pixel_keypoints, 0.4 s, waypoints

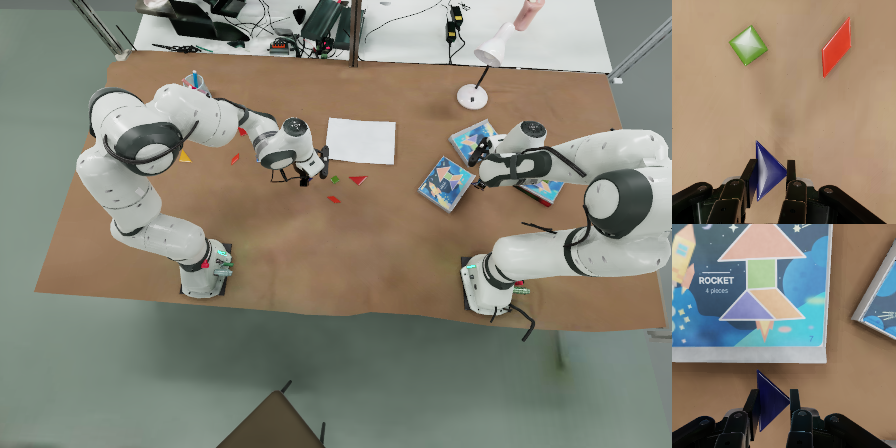R 564 -160 1200, 0 31 95, 58 -77 25, 27. L -118 -178 1228, 1 31 95, -2 95 -31, 28. Camera 1172, 0 -31 -95

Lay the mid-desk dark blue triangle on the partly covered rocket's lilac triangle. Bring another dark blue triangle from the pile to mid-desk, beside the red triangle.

R699412504679437506682431501 L500427491500451495500444488
